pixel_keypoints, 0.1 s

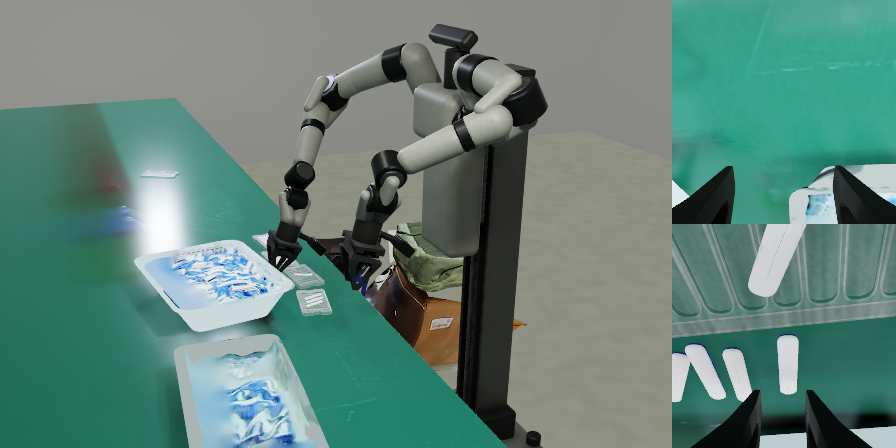R -157 120 2036, -33 92 21, 33 32 -89, 21. L 36 117 1659, -25 93 26, 26 32 -91, 47. Camera 839, 0 -94 -34

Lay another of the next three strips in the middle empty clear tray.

R454506500437565502441575498 L533503499523594497513574500
